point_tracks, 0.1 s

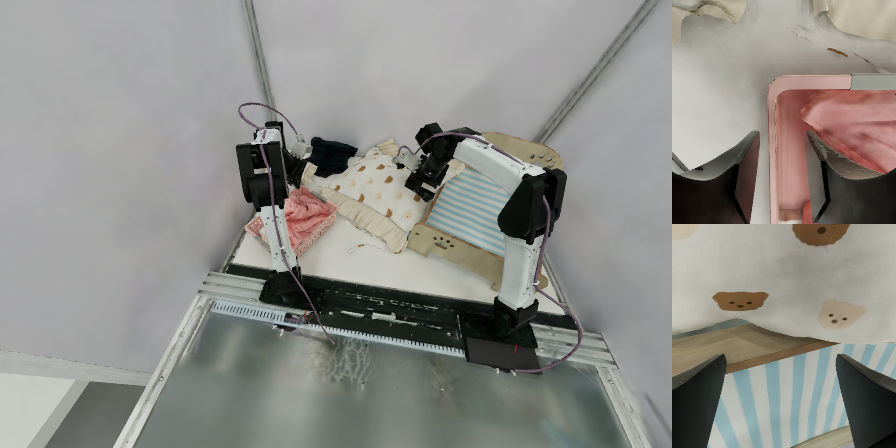R 339 -128 824, 4 28 96, 50 -83 23, 84. L -164 -161 909, 33 27 90, 78 46 -42, 34. Camera 734, 0 -62 -79
0: (443.6, 172.0, 0.709)
1: (424.0, 200.3, 0.812)
2: (435.8, 177.3, 0.835)
10: (278.0, 168.9, 0.800)
11: (299.8, 186.2, 0.897)
12: (290.2, 181.0, 0.920)

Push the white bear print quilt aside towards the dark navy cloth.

0: (443.2, 172.9, 0.712)
1: (423.7, 201.1, 0.814)
2: (435.4, 178.2, 0.838)
10: (277.9, 169.8, 0.803)
11: (299.6, 187.1, 0.900)
12: (290.2, 182.0, 0.923)
